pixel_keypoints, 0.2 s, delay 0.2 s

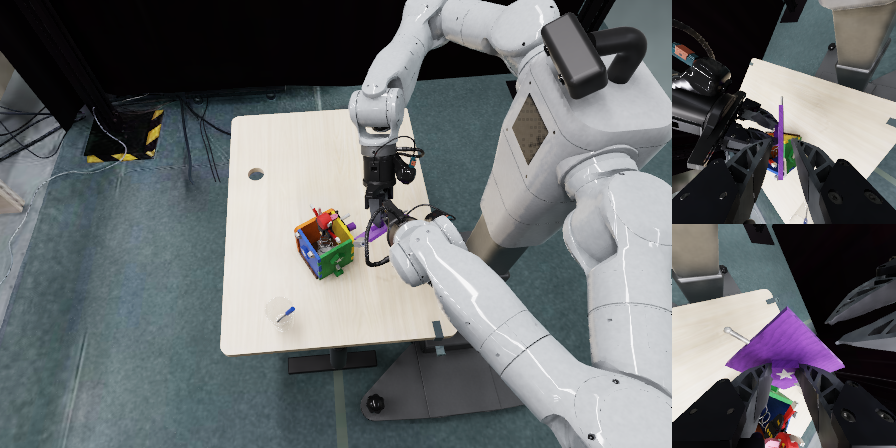R 96 -6 971, 6 93 37, -39 36 -85, 30. L 125 9 899, -5 -13 99, 51 85 14, 23. Camera 1071, 0 -50 -86

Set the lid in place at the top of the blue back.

R540421500543495488540499514 L569518513563519512552491511
